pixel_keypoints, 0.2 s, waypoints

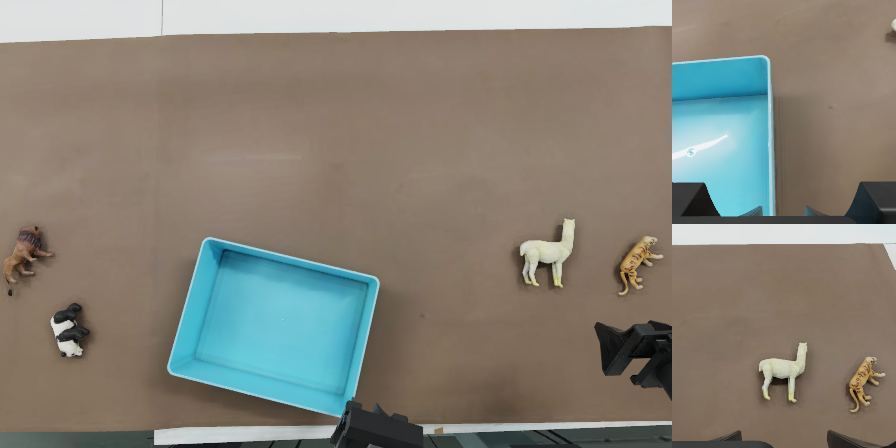R 417 152 621, -3 -65 76, 100 -3 1, 74. L 43 292 684, 15 -55 82, 96 28 1, 36. Camera 865, -1 -14 -99

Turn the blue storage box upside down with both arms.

R832765533740658512799635524 L509876470544795490491759481
